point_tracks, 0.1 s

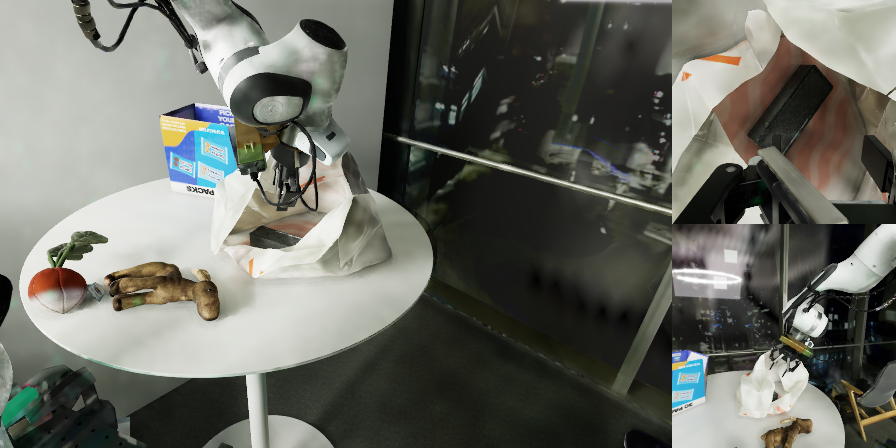R -111 -58 814, -27 58 77, -19 -81 55, 61. Camera 484, 5 -89 -45
0: (291.2, 151.2, 0.722)
1: (282.5, 210.9, 0.792)
2: (277.7, 179.2, 0.836)

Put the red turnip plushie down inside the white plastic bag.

0: (293.5, 152.6, 0.723)
1: (285.7, 212.2, 0.793)
2: (279.7, 180.1, 0.837)
